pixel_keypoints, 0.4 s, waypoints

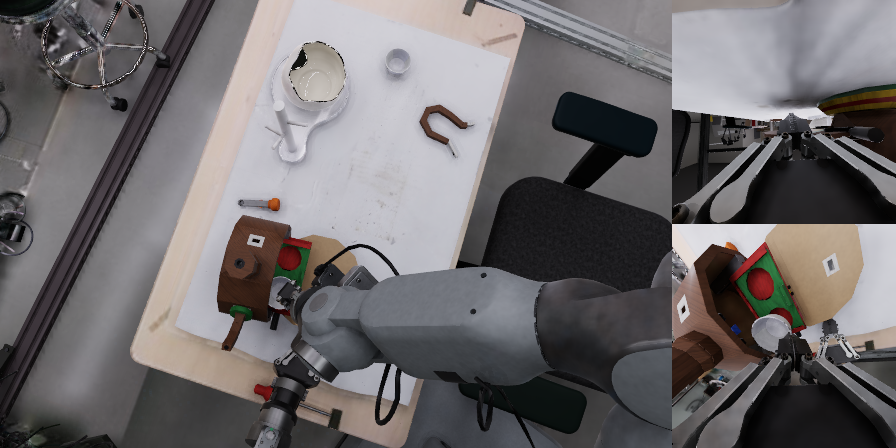R -80 138 859, -31 9 95, 71 69 16, 4. L -40 202 983, 34 -75 57, -92 -38 5, 0. Camera 1037, 1 -13 -99

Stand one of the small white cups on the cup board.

R470625501449612502457623501 L457734500475648500485654500
